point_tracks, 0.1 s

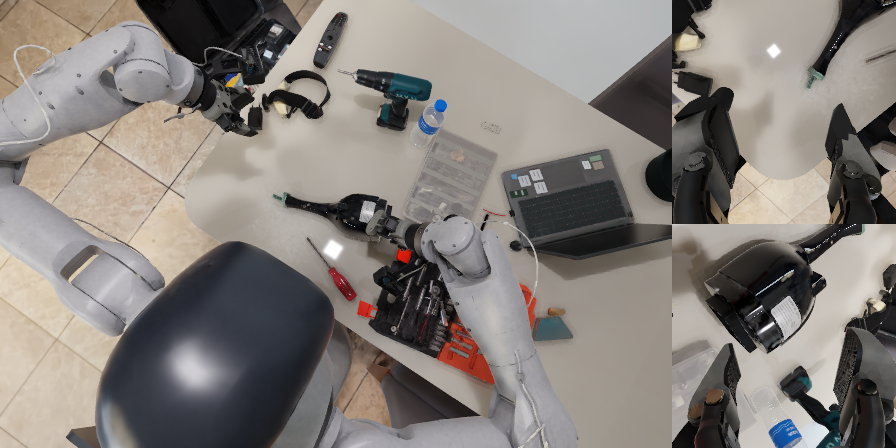R 105 16 895, -50 -9 86, -72 -52 -47, 71. L -183 -218 820, 49 12 86, 31 90 -30, 58. Camera 1086, 0 -17 -99
0: (417.9, 237.5, 0.791)
1: (394.9, 241.0, 0.916)
2: (368.5, 220.7, 0.873)
10: (203.0, 95.9, 0.716)
11: (252.5, 134.8, 0.808)
12: (243.5, 103.7, 0.831)

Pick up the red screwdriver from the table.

0: (405.2, 238.7, 0.793)
1: (388.2, 245.4, 0.918)
2: (357.5, 230.3, 0.882)
10: (209.5, 94.9, 0.708)
11: (256.4, 135.9, 0.803)
12: (247.0, 104.9, 0.826)
